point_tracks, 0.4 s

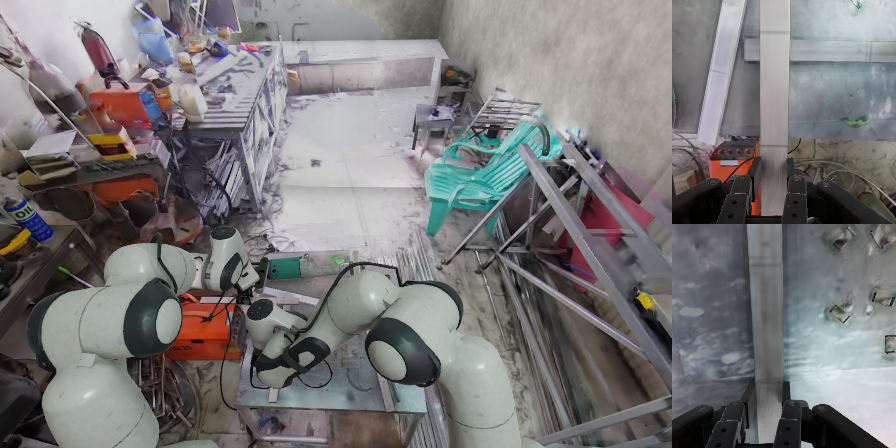R -193 479 1064, 1 75 66, 100 1 -3, 26. L -310 267 1174, 2 71 71, -2 71 -71, 26. Camera 1107, -2 -70 -71
0: (271.1, 354.0, 0.984)
1: (269.3, 372.1, 1.064)
2: (283.4, 372.4, 1.063)
10: (241.6, 279.2, 1.089)
11: (247.7, 304.7, 1.158)
12: (250.3, 293.5, 1.190)

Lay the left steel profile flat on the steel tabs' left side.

0: (271.5, 354.1, 0.983)
1: (273.2, 372.4, 1.062)
2: (280.7, 372.5, 1.061)
10: (241.6, 279.3, 1.089)
11: (248.4, 301.5, 1.166)
12: (249.6, 296.6, 1.181)
